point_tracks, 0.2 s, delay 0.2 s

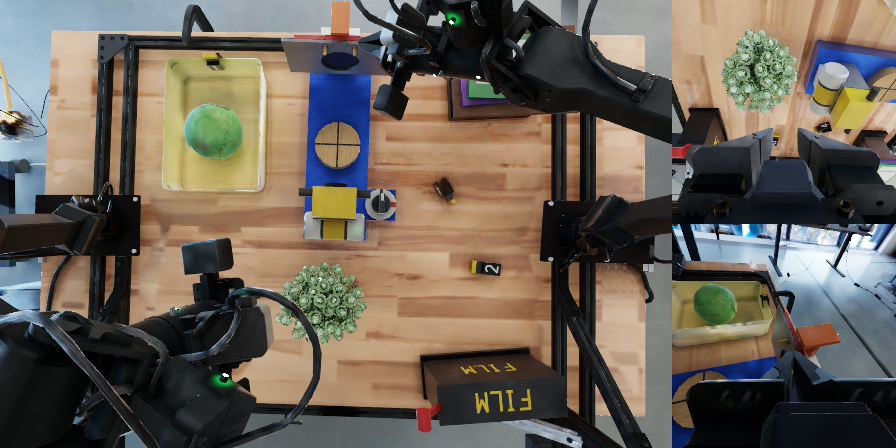R 44 -260 529, -75 -35 56, 31 -93 -17, 0. L -99 103 454, 40 -5 91, -13 -99 0, 19. Camera 737, -2 -3 -100
0: (441.6, 52.4, 0.462)
1: (364.0, 52.1, 0.530)
2: (368.5, 38.1, 0.527)
10: (180.2, 339.3, 0.344)
11: (254.6, 291.3, 0.454)
12: (258.5, 322.3, 0.454)

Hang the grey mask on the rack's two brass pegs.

0: (441.5, 52.5, 0.462)
1: (363.9, 52.1, 0.531)
2: (368.5, 38.1, 0.527)
10: (183.3, 318.2, 0.338)
11: (258.4, 275.0, 0.447)
12: (262.8, 305.3, 0.447)
